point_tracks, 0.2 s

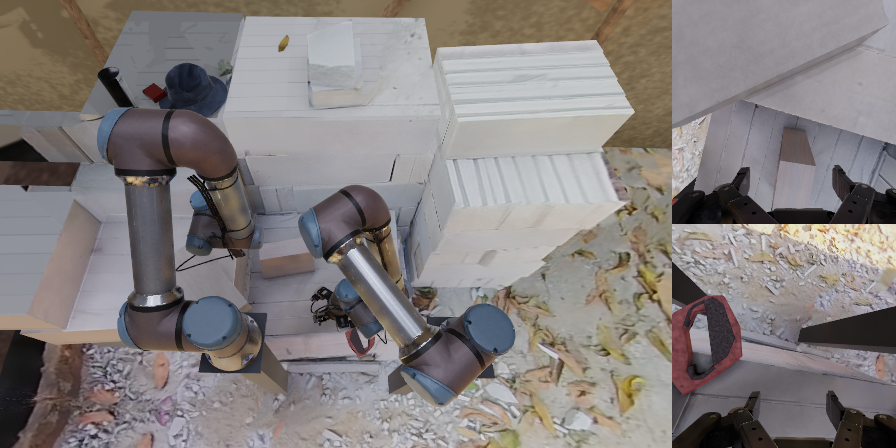R -28 369 1381, -22 53 82, -95 9 -31, 71. L -356 80 1349, 15 50 85, -31 -80 52, 87. Camera 1537, 2 -49 -87
0: (335.7, 309.9, 1.283)
1: (339.9, 318.5, 1.395)
2: (317.2, 322.5, 1.366)
10: (227.7, 229.7, 1.247)
11: (238.5, 233.7, 1.377)
12: (243.3, 257.4, 1.321)

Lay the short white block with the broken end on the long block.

0: (338.7, 312.2, 1.285)
1: (343.6, 320.6, 1.396)
2: (321.7, 324.6, 1.372)
10: (235.6, 226.4, 1.258)
11: (245.0, 230.7, 1.389)
12: (249.0, 254.5, 1.333)
